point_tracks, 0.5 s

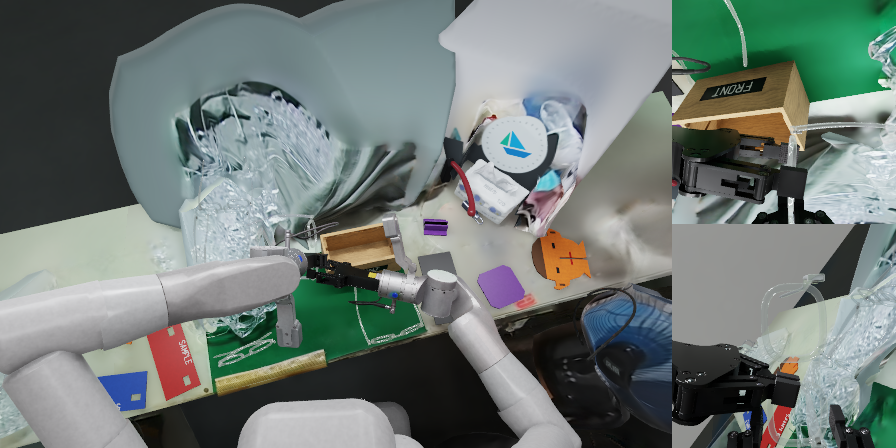R -38 96 1001, -97 -18 17, 22 -25 94, 54. L -47 70 986, 23 -1 97, -97 -2 23, 4. Camera 1133, -1 -44 -90
0: (373.7, 281.0, 0.980)
1: (313.5, 275.6, 0.966)
2: (322.4, 263.5, 1.036)
10: (295.5, 263.0, 0.869)
11: (307.9, 257.3, 0.988)
12: (318.8, 257.7, 0.983)

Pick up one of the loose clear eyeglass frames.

0: (375.2, 268.4, 0.971)
1: (316.7, 269.4, 0.982)
2: (320.7, 264.0, 1.013)
10: (295.6, 263.1, 0.869)
11: (308.7, 257.4, 0.988)
12: (318.0, 257.8, 0.984)
